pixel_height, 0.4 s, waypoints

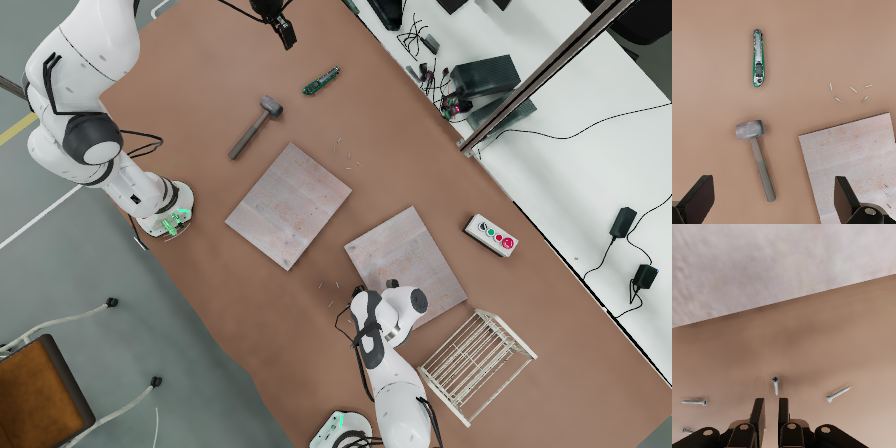R 59 1317 -147, -48 87 -13, 26 0 -96, 15. L -144 850 569, 5 100 -2, 60 -5 -80, 88. Camera 1357, 0 99 11, 100 0 0

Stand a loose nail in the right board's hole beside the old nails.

R353305013500499500501
